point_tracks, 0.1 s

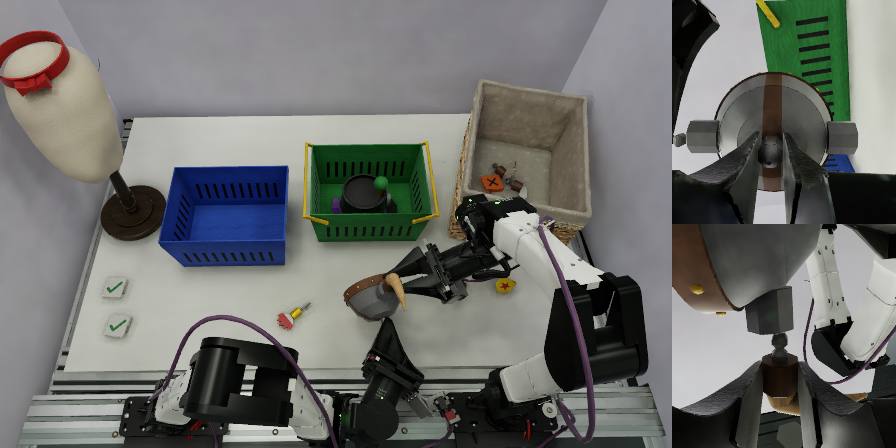R 100 101 795, -88 43 19, 29 81 -50, 24. L 98 192 853, 47 -72 52, -15 51 85, 15. Camera 941, 0 -53 -85
0: (459.8, 253.7, 0.772)
1: (390.0, 272.1, 0.806)
2: (399.1, 294.4, 0.784)
10: (360.6, 387.1, 0.792)
11: (387.1, 331.5, 0.868)
12: (391.8, 325.4, 0.839)

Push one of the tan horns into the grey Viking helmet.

0: (461.4, 253.3, 0.773)
1: (393.3, 275.3, 0.802)
2: (397.2, 285.8, 0.793)
10: (360.5, 387.0, 0.792)
11: (388.1, 330.2, 0.862)
12: (390.8, 326.8, 0.845)
